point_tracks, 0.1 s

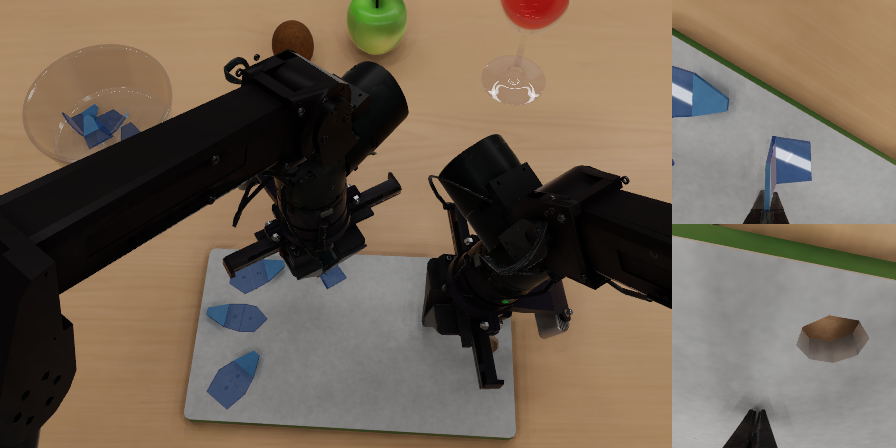R 93 93 741, -34 44 83, 10 90 -43, 0. L -17 40 738, 2 50 87, 88 -42 22, 1. Camera 722, -4 -48 -88
0: (494.5, 271.9, 0.641)
1: (429.9, 309.6, 0.746)
2: (433.0, 329.2, 0.737)
10: (313.1, 199.7, 0.634)
11: (328.3, 260.4, 0.740)
12: (308.9, 269.9, 0.735)

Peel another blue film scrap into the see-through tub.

0: (493.1, 280.6, 0.652)
1: (433.5, 317.0, 0.757)
2: (436.6, 336.4, 0.749)
10: (311.4, 193.0, 0.623)
11: (327.4, 255.1, 0.729)
12: (308.8, 264.2, 0.725)
